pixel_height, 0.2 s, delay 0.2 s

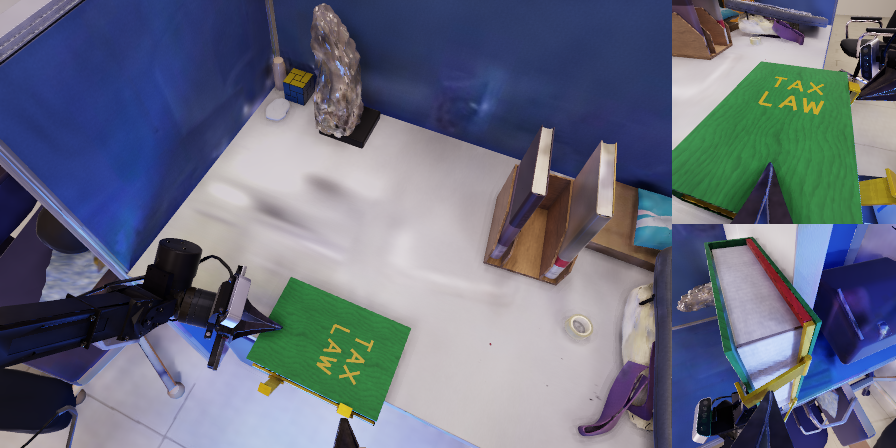R 11 702 71, -8 34 94, -16 92 -35, 0. L -101 683 217, 94 29 -15, -16 0 -99, 0. Camera 747, 0 86 51, 100 0 0

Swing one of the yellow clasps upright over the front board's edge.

R345419048500499500500 L274327061499499503500
